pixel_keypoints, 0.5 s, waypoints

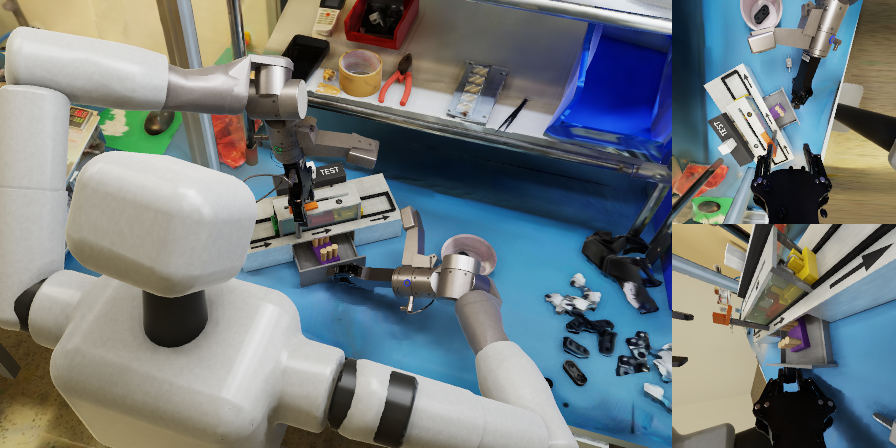R 1 101 1286, -83 0 55, 50 42 76, 22. L -55 -30 1187, 13 64 76, -15 77 -62, 56. Camera 1108, 0 -63 -78

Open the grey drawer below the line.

R562612476502602480511610474 L458405500467501499474450501
